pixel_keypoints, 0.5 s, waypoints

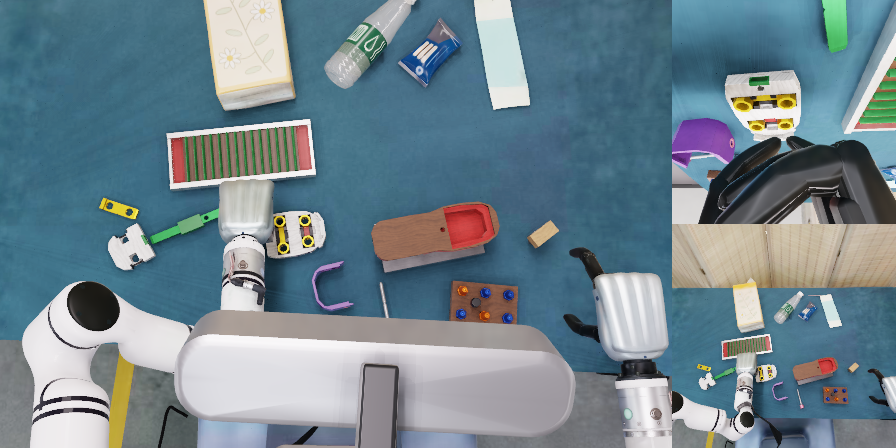R 326 87 909, -56 -18 81, 0 -98 -22, 84, tips -30 84 132, -40 151 140, -43 79 92, -54 79 74, -68 84 61. L -107 -10 1073, 53 12 84, -6 -98 18, 5, tips 26 101 109, 52 109 130, 49 78 87, 63 78 74, 72 83 55. Camera 1117, 0 -19 -98

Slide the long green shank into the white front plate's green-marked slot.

R735592543662629533662517545t500500500i500500500 L320498508376478507382517504t503497505i501507503r500500500
